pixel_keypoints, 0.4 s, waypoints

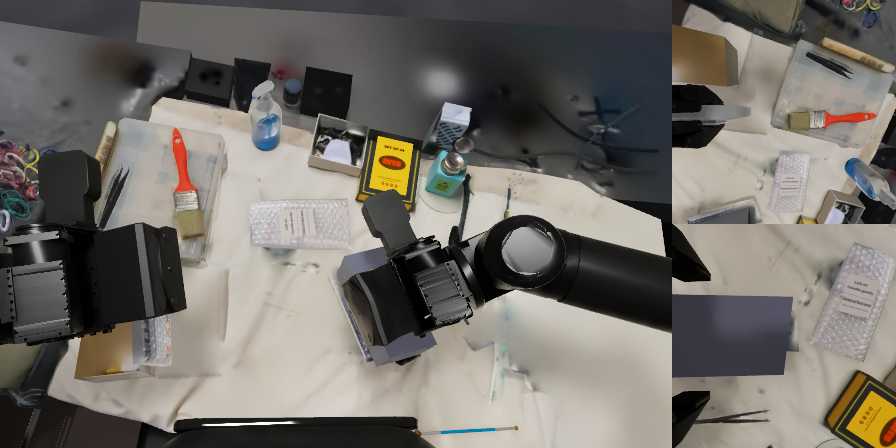R 77 118 750, -15 26 95, 91 -33 24, 99. L -238 76 623, 0 10 99, 99 -16 2, 13. Camera 846, 13 -34 -93

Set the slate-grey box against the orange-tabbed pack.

R573601502536626513565608490 L267593501319587501303591501
